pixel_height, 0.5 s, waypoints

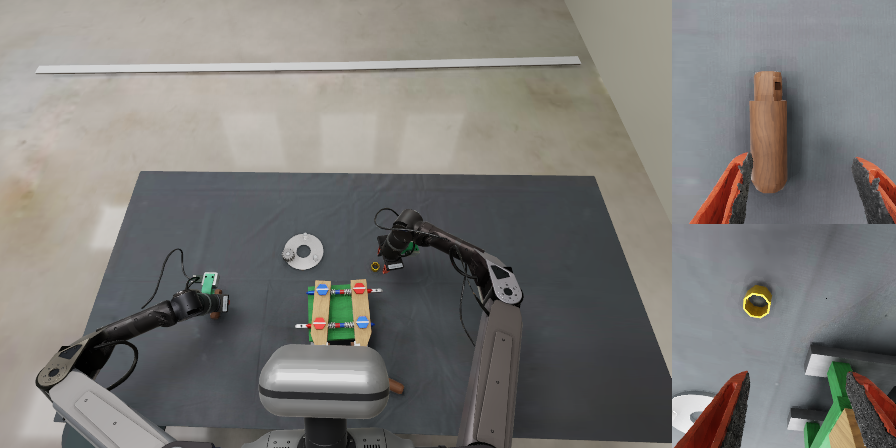R 124 1081 481, -17 99 -1, 21 2 -98, 52. L -382 1137 372, 2 94 35, 100 -1 -3, 54. Camera 1212, -1 87 50, 100 2 0

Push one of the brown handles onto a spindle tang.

R381260117502492494501 L212305061500496501501
